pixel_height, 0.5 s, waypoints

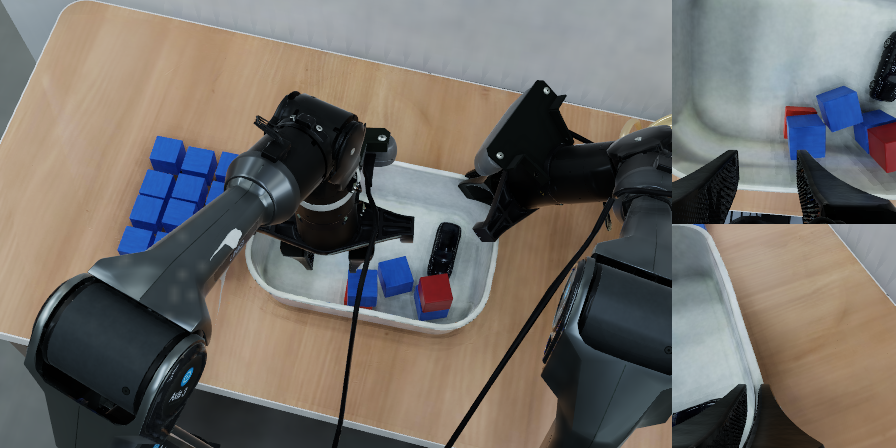R 151 890 472, -60 73 32, 57 11 82, 10. L -4 861 371, 5 100 -5, 100 -6 -7, 40. Camera 959, 0 90 43, 100 0 0

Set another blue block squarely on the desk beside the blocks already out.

R473184068500500500495 L358270088493495501501
